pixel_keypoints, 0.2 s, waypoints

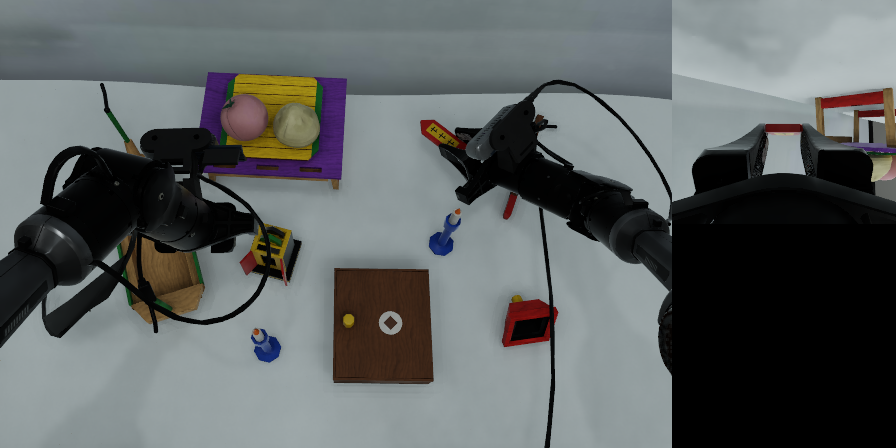R 167 -112 814, -63 -41 66, -69 68 -24, 27. L -146 14 692, 13 20 97, -99 1 13, 37. Camera 791, 0 -36 -93

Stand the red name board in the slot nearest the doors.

R685398458616339454606354463 L316490487344532489392523483
